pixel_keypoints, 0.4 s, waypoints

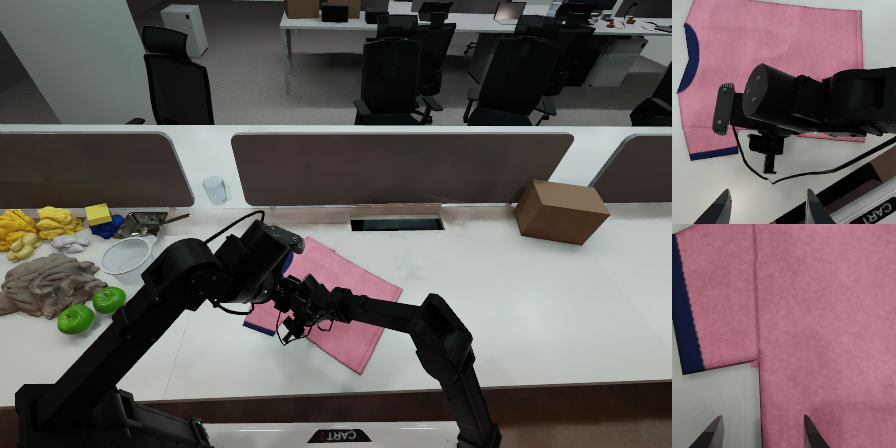R -121 276 869, -52 40 76, 55 -53 65, 39. L -103 121 583, 23 23 94, 89 35 -30, 37. Camera 856, 3 -70 -71

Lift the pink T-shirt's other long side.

R479641509454661512466642505 L416590500460604498434584501
